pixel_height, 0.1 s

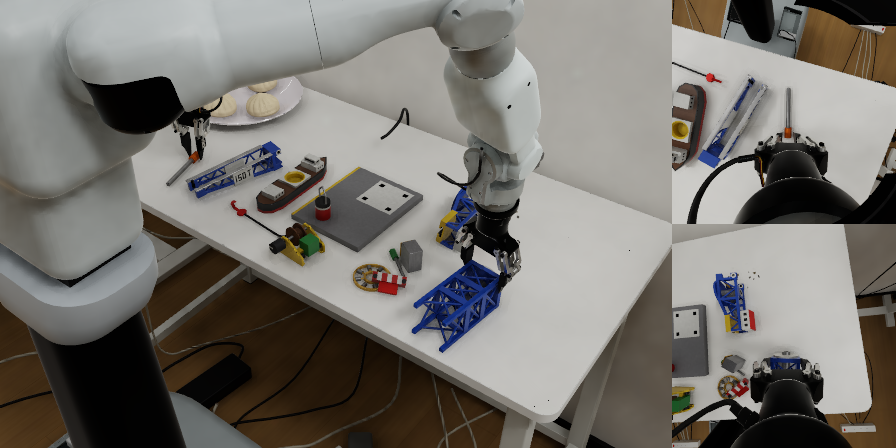R 248 871 977, 4 99 15, 69 8 -72, 69. L -307 904 1419, 1 100 3, -92 0 39, 26. Camera 919, 0 61 79, 100 0 0

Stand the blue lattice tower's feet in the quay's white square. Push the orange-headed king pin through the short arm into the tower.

R484278048500500500459 L195154015500500500474
